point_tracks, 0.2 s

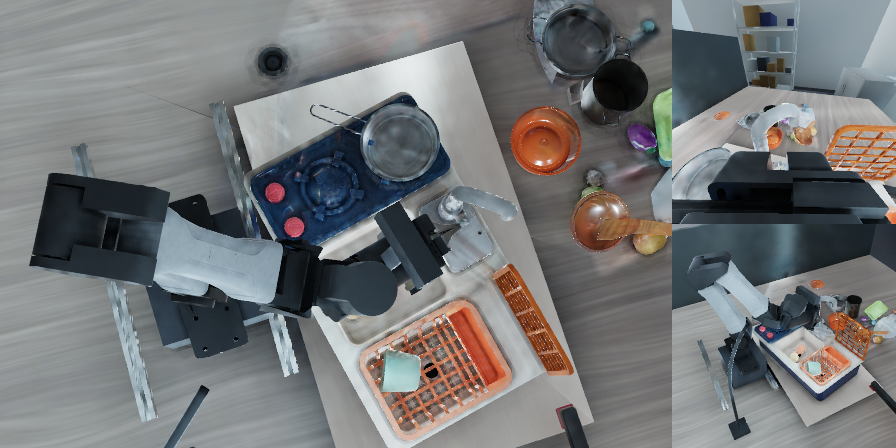R 138 8 1363, 83 -46 33, 51 85 -12, 0. Camera 1525, 0 -14 -99
0: (369.0, 277.8, 1.324)
1: (446.8, 223.4, 1.364)
2: (455.6, 237.7, 1.362)

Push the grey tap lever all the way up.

0: (368.4, 277.0, 1.325)
1: (445.9, 222.9, 1.367)
2: (454.6, 237.1, 1.365)
